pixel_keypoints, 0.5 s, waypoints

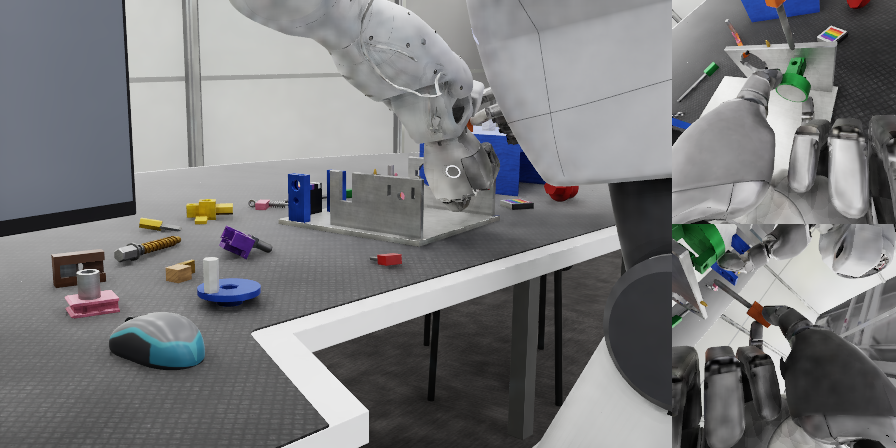R 209 -164 1270, -87 44 -21, 29 13 -95, 10, tips -46 -88 192, -46 -105 193, -28 -79 94, -8 -80 88, 11 -86 81. L 191 -72 1259, 35 0 93, 43 89 -16, 37, tips -51 76 191, -51 126 193, -26 85 90, -5 87 85, 13 92 75. Camera 251, 0 -98 -20

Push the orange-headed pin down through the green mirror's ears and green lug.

R696296500630343496637343504t500500500i500500500m500500500 L608423504632449505619411503t500499500i500500500
